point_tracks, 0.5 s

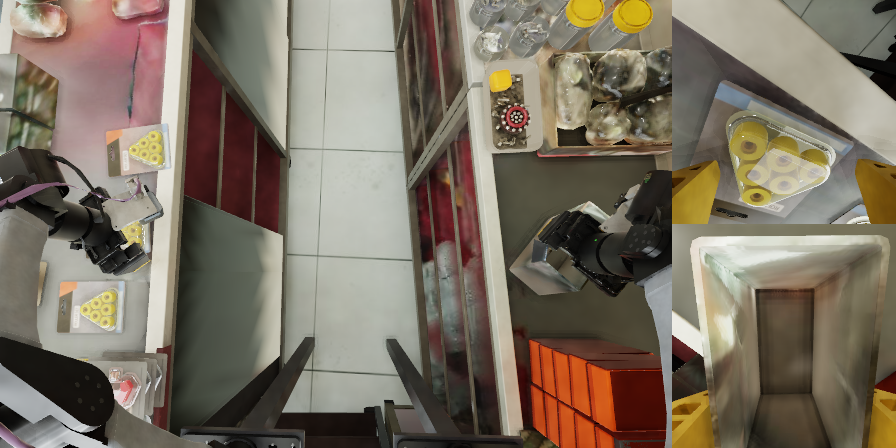R 385 46 624, 16 5 99, 74 65 -15, 72. L -377 19 696, 5 15 99, 58 80 -15, 87. Camera 697, -4 -13 -99
0: (614.9, 254.0, 0.506)
1: (550.2, 233.5, 0.631)
2: (597.7, 271.2, 0.617)
10: (80.5, 224.5, 0.577)
11: (142.2, 258.6, 0.688)
12: (112.9, 211.0, 0.704)

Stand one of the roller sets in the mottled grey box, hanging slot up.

0: (607.4, 264.1, 0.521)
1: (543.7, 239.8, 0.643)
2: (590.3, 256.3, 0.636)
10: (83.5, 225.0, 0.584)
11: (139.1, 249.4, 0.698)
12: (119.9, 218.6, 0.708)
